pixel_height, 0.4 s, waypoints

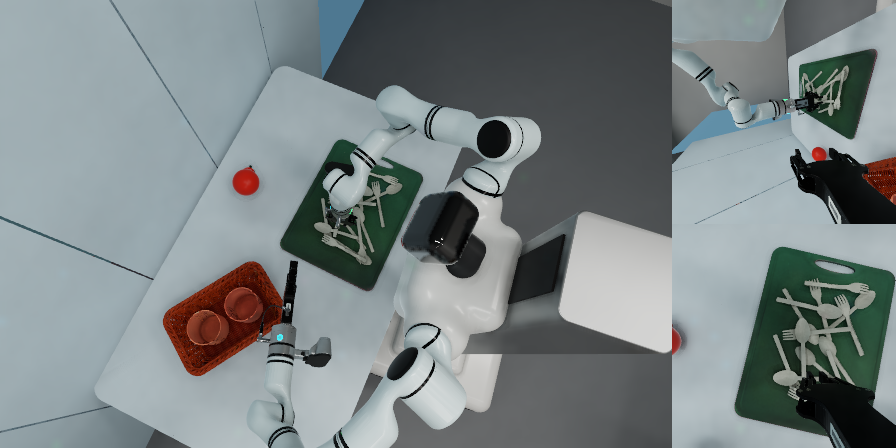R 14 1250 376, 0 100 4, 97 1 -24, 17. L -109 1053 189, 5 29 95, -20 94 -28, 62. Camera 1312, 0 96 29, 100 0 0

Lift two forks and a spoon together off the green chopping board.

R337223032500496499499 L292273259500500500500
